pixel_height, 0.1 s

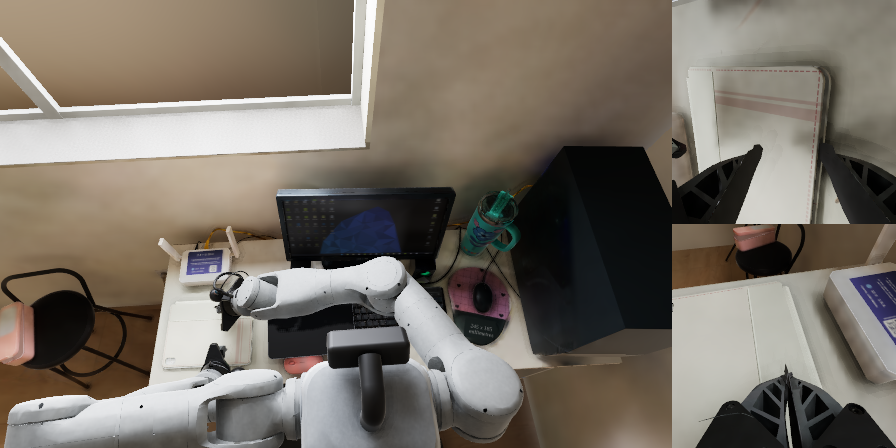R -359 1121 336, -64 76 12, 19 0 98, 0. L -324 1143 199, -7 85 53, 8 53 -84, 54. Camera 1176, -1 88 48, 100 1 0

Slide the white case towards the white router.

R218307056500500500501 L227353035498495498501
